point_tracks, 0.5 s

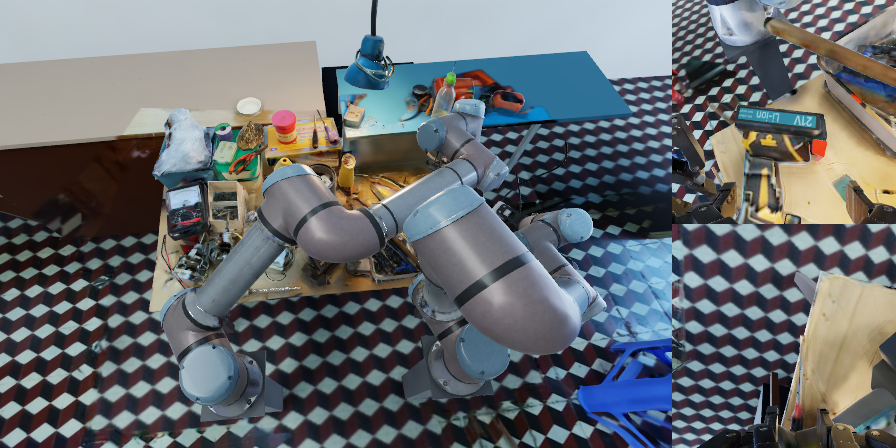R 470 36 1057, -18 11 98, -95 23 -20, 34. L 349 -33 1030, 5 84 53, -90 -19 39, 87. Camera 1006, -1 -50 -86
0: (516.6, 232.6, 0.940)
1: (497.0, 233.6, 1.063)
2: (481.8, 237.9, 1.052)
10: (458.5, 176.1, 0.966)
11: (434.6, 209.8, 1.050)
12: (471.7, 216.3, 1.009)

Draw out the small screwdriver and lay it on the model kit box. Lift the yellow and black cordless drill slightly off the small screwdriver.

0: (516.7, 232.6, 0.940)
1: (497.1, 233.7, 1.063)
2: (481.8, 238.0, 1.052)
10: (464.6, 179.1, 0.971)
11: (440.2, 212.8, 1.055)
12: (477.6, 219.4, 1.013)
